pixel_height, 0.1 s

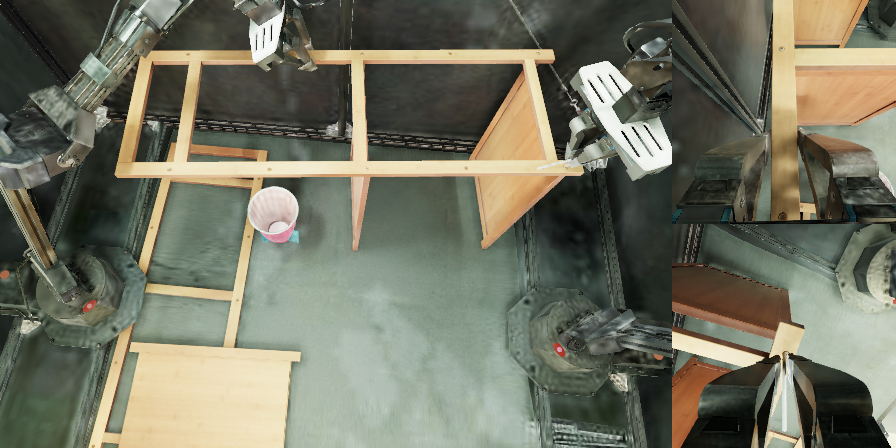R 340 522 314, -1 100 1, 31 1 -95, 4. L -34 553 519, 63 77 0, 0 0 -100, 20. Camera 890, 1 93 38, 100 -1 0

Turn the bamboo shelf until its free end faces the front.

R576156373499500499496 L311059336500500500480
